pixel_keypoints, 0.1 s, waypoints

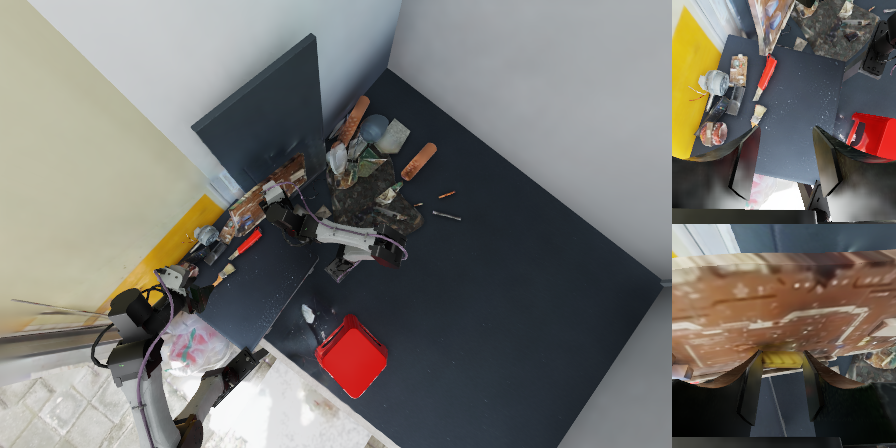R -230 -78 1037, -58 -60 55, 79 -57 20, 42. L -381 167 813, 34 -57 75, 92 36 -15, 57. Camera 1524, 0 -26 -96

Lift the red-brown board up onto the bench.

R447510496427479489432474478 L334639500379597499354579500
